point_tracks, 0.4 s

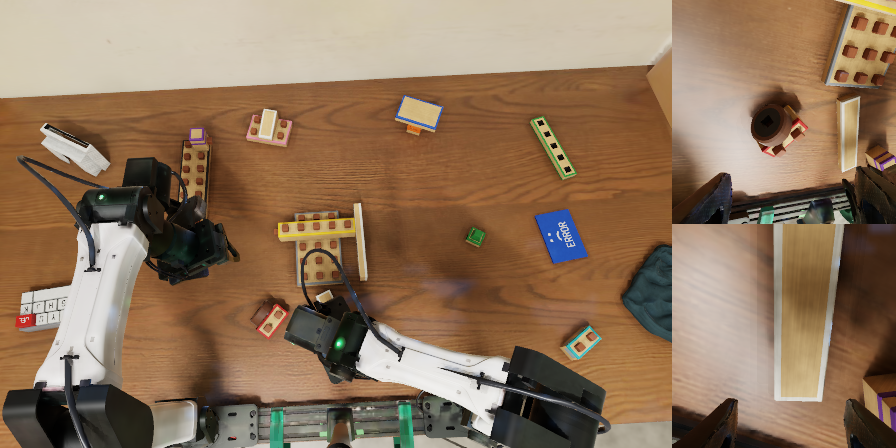R 27 242 821, 1 35 94, 90 -42 15, 50. L -199 68 760, 36 33 87, 89 -40 -22, 61. Camera 911, -1 -35 -94
0: (352.1, 349.7, 0.708)
1: (333.6, 364.2, 0.816)
2: (367.5, 346.6, 0.826)
10: (170.6, 243.6, 0.655)
11: (238.9, 254.7, 0.751)
12: (199.4, 272.7, 0.768)

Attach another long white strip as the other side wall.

0: (353.3, 351.8, 0.726)
1: (335.5, 365.8, 0.834)
2: (368.9, 347.9, 0.844)
10: (170.5, 243.6, 0.654)
11: (239.0, 254.6, 0.750)
12: (199.1, 272.9, 0.768)
